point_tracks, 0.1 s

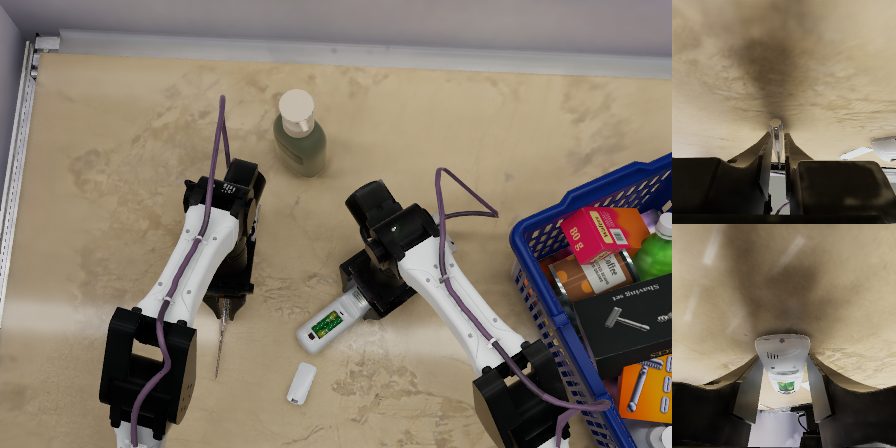R 38 112 1289, -11 35 93, 60 77 -22, 47. L -166 127 1281, -8 50 86, 99 10 3, 12. Camera 1287, 0 -25 -97
0: (373.2, 275.4, 1.177)
1: (348.2, 281.0, 1.296)
2: (374.9, 316.2, 1.281)
10: (222.4, 272.2, 1.178)
11: (236.1, 309.4, 1.282)
12: (214.8, 307.3, 1.281)

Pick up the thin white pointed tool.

0: (376.0, 279.9, 1.201)
1: (365.5, 298.2, 1.316)
2: (374.6, 310.0, 1.309)
10: (219.5, 273.1, 1.175)
11: (234.5, 314.2, 1.275)
12: (216.0, 312.0, 1.276)
